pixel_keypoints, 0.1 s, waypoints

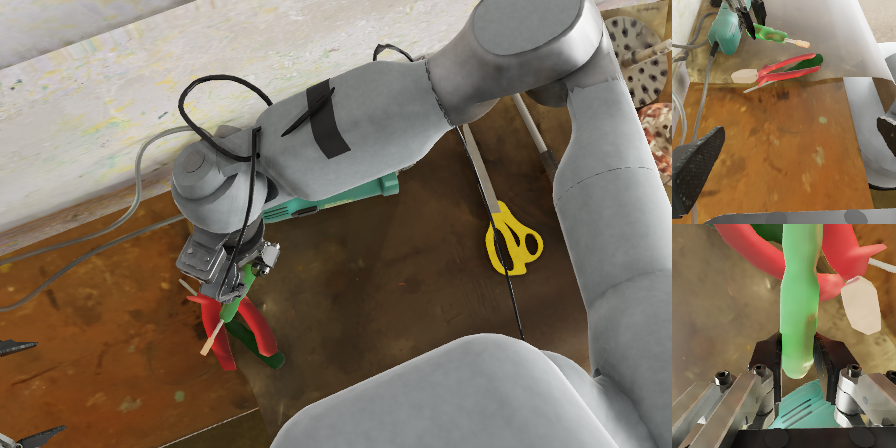R -115 59 1222, 1 30 95, -93 -36 12, 23. L -335 190 1086, 72 -16 68, 39 90 -19, 100. Camera 1292, 0 -21 -98

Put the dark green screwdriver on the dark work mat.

R418548498433592498421579497 L130786500237811501204670501
